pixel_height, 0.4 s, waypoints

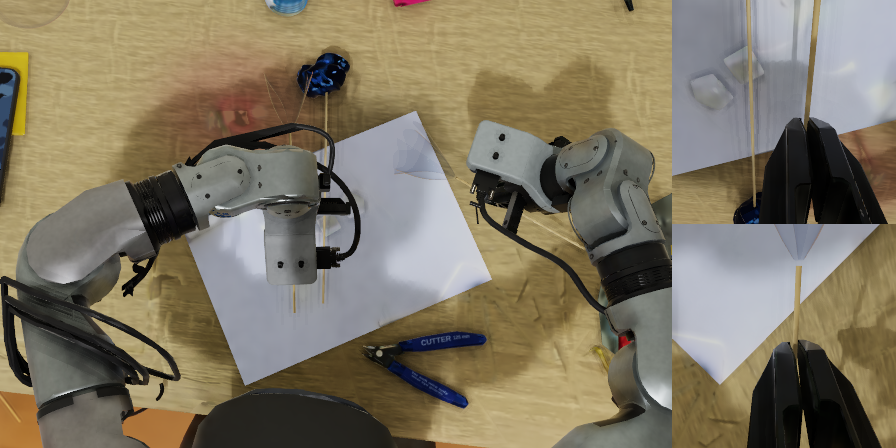R 199 775 147, -39 92 2, 38 14 91, 2. L -20 792 139, 0 100 5, -100 0 -3, 2. Camera 848, 4 99 15, 100 -4 0

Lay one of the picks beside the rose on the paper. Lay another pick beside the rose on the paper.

R464168065478580511498 L304203027500497501498
